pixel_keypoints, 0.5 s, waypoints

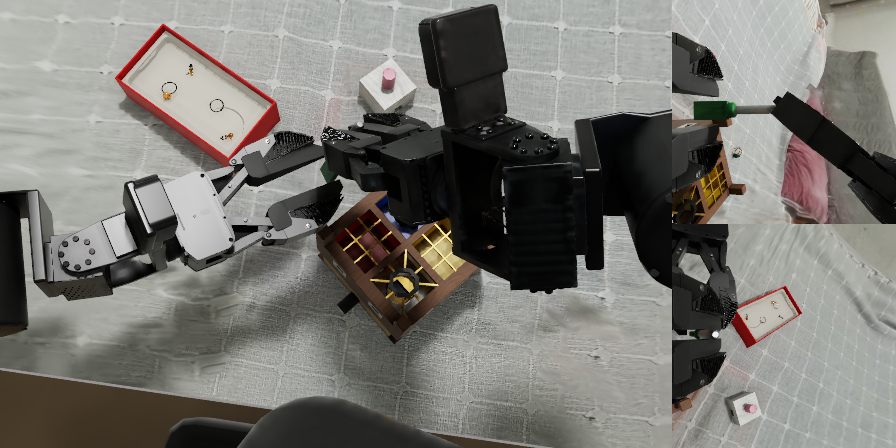R 15 -82 672, -47 -32 82, 87 -33 37, 9. L -14 -53 737, 88 -38 30, 44 89 -16, 29. Camera 867, 0 -26 -97

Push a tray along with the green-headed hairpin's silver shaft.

R589416500506372502525363498 L385485506505453506482386507
